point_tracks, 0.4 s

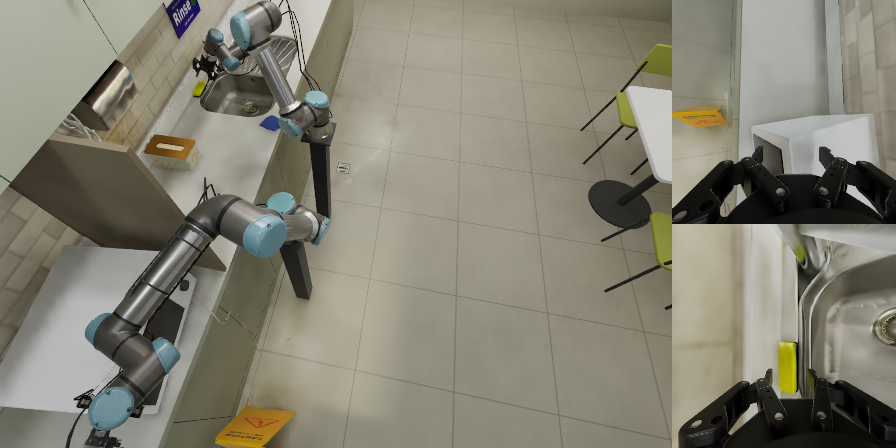R -751 -824 1842, -52 32 79, 83 40 38, 58. L -607 492 883, -52 40 76, -84 -41 -36, 88. Camera 1293, 0 -49 -87
0: (207.5, 63.0, 1.748)
1: (196.1, 74.2, 1.827)
2: (209.8, 82.1, 1.857)
10: (111.6, 407.0, 0.792)
11: (89.5, 401.7, 0.863)
12: (132.7, 409.9, 0.902)

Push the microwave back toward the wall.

0: (207.5, 63.0, 1.748)
1: (196.1, 74.2, 1.828)
2: (209.8, 82.1, 1.858)
10: (126.5, 407.6, 0.789)
11: (103.1, 402.3, 0.860)
12: (145.9, 410.4, 0.899)
